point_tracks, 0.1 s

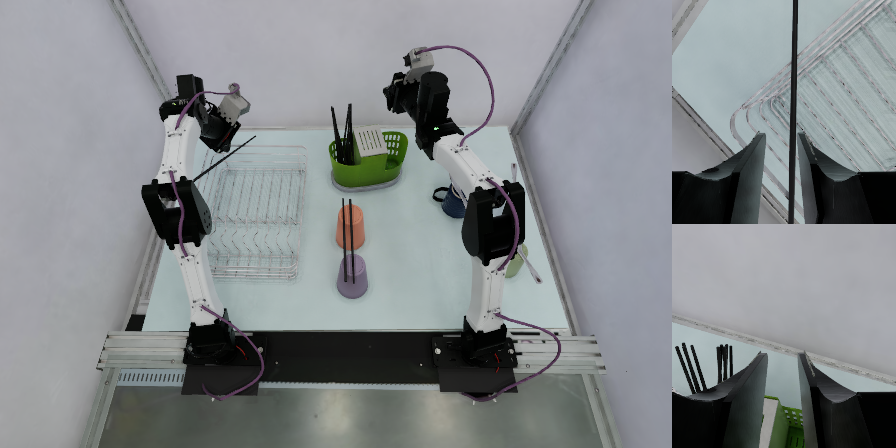R 146 -357 974, -37 -76 53, 93 -28 25, 23. L -321 -230 1059, 24 -6 97, 72 68 -14, 25. Camera 960, -2 -50 -86
0: (413.1, 116.3, 0.910)
1: (383.8, 90.3, 0.969)
2: (398.5, 87.2, 0.979)
10: (199.4, 136.6, 0.943)
11: (229.6, 148.9, 1.056)
12: (219.0, 138.7, 1.062)

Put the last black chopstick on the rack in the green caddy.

0: (413.1, 116.2, 0.910)
1: (383.9, 90.3, 0.969)
2: (398.4, 87.2, 0.979)
10: (198.9, 138.2, 0.950)
11: (229.2, 151.3, 1.063)
12: (218.4, 141.1, 1.070)
